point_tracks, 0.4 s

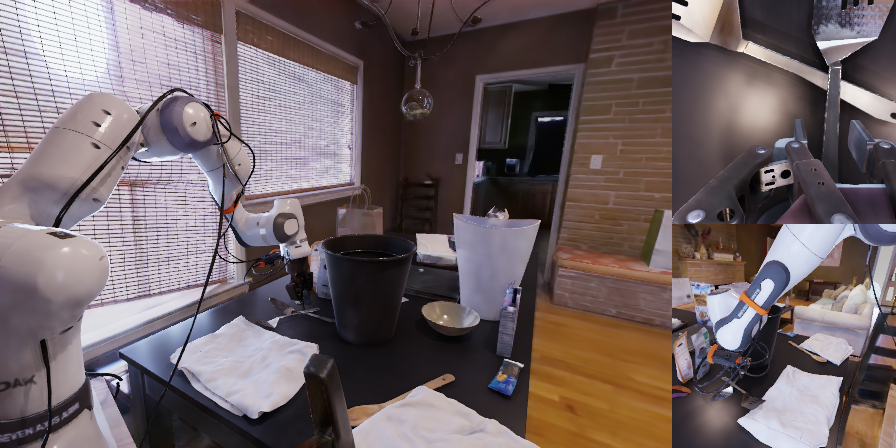R -104 260 1061, 14 98 13, 39 -18 90, 37. Camera 524, 1 -98 -20
0: (298.2, 268.6, 1.045)
1: (299.7, 307.9, 1.035)
2: (308.2, 300.9, 1.087)

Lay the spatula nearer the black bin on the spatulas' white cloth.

0: (301.4, 273.2, 1.053)
1: (305.9, 312.1, 1.040)
2: (313.5, 304.6, 1.093)
